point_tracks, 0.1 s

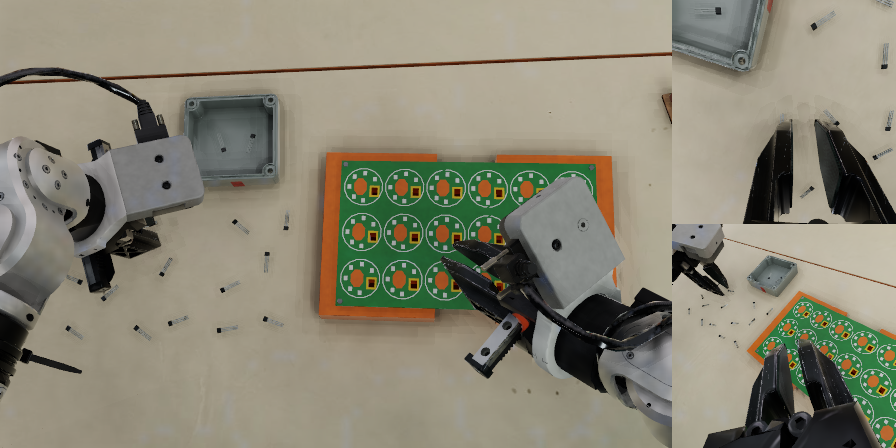R 83 23 573, -59 -38 71, 66 -74 15, 9. L -151 6 698, 29 17 94, 31 91 -26, 15. Camera 690, -8 -26 -96
0: (609.5, 346.4, 0.487)
1: (447.1, 276.0, 0.570)
2: (475.0, 243.1, 0.575)
10: (60.2, 203.2, 0.585)
11: (154.1, 252.3, 0.693)
12: (143.0, 212.0, 0.703)

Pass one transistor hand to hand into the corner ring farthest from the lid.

0: (609.4, 346.4, 0.487)
1: (447.4, 275.6, 0.570)
2: (474.9, 243.4, 0.575)
10: (59.5, 185.3, 0.587)
11: (147.3, 238.7, 0.696)
12: (137.6, 200.0, 0.705)
